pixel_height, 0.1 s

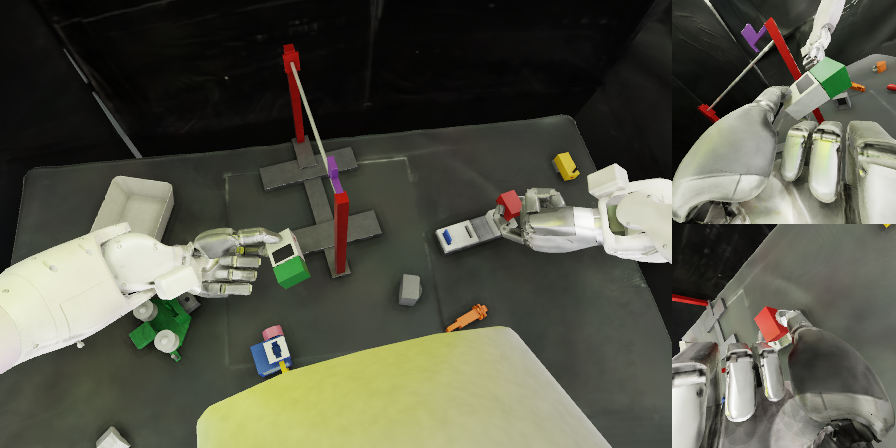R 317 705 363, -32 49 81, 93 1 36, 25, tips -49 -79 198, -46 -112 198, -27 -77 97, -7 -79 92, 11 -86 82. L -84 621 251, 96 -27 4, 28 95 -11, 25, tips -47 76 195, -48 112 195, -27 78 98, -5 80 94, 13 86 84. Camera 800, 0 91 42, 100 0 0

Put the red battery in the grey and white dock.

R512206089499500500475r500500500 L281245179500500500475t500500500i500500500r500500500
